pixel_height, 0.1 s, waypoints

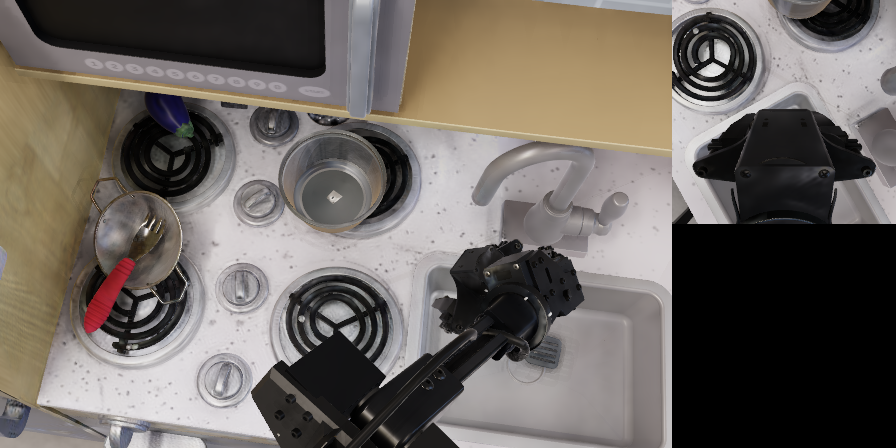R 116 740 233, -30 91 28, 61 -4 79, 44. Camera 821, 0 93 37, 100 0 0

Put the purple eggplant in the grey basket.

R448281087499503498506
